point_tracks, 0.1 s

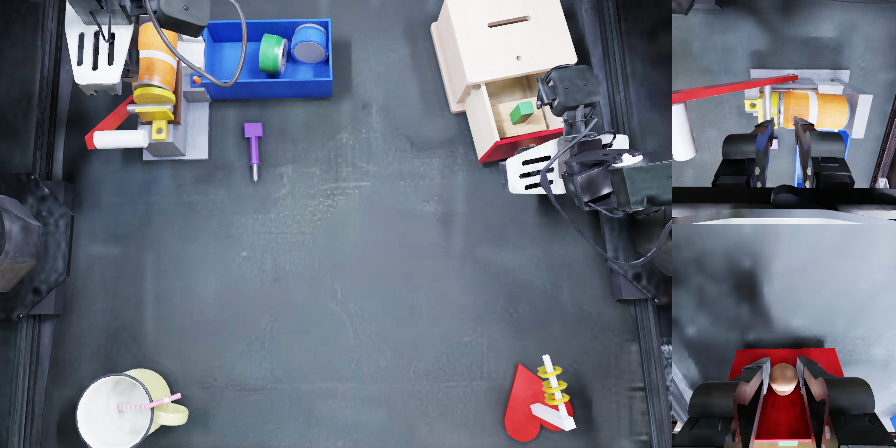R 268 -90 719, -8 -24 97, -98 19 -4, 22. L -245 -190 623, -2 20 98, -4 -98 20, 18. Camera 744, 0 -18 -98
0: (575.2, 171.0, 0.603)
1: (543.9, 155.9, 0.720)
2: (514.5, 161.5, 0.719)
10: (86.7, 4.3, 0.505)
11: (132.3, 51.0, 0.626)
12: (131.1, 80.1, 0.619)

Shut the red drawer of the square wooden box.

0: (575.1, 171.2, 0.603)
1: (536.1, 157.6, 0.720)
2: (522.1, 160.2, 0.719)
10: (64.5, 12.7, 0.464)
11: (120.1, 49.7, 0.588)
12: (118.1, 100.3, 0.577)
